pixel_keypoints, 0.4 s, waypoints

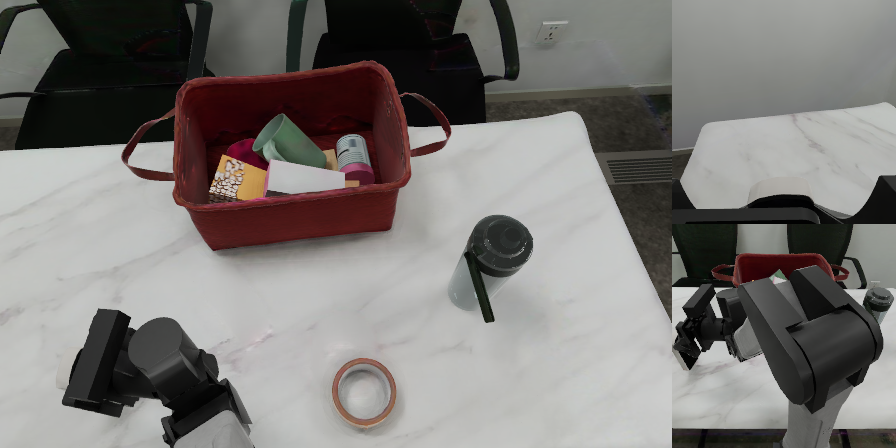R -330 194 626, -98 -3 21, 13 -88 46, 50. Camera 765, -1 -47 -88

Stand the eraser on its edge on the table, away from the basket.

R351778526261795518267760488
